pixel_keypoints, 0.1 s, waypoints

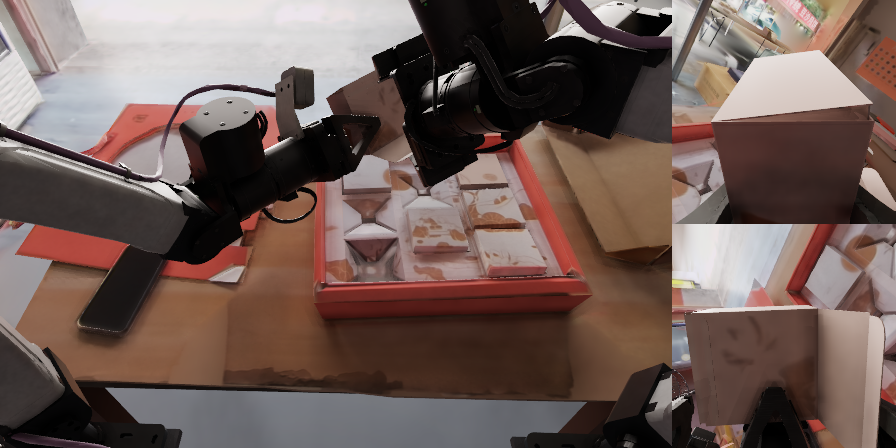R 77 -123 514, -28 -13 95, 41 88 24, 90. L 30 -121 565, 78 -49 40, 49 6 -87, 43. Camera 579, -3 -69 -73

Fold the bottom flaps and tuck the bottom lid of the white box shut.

R624315496551264495583394498 L446421502537359511512367502
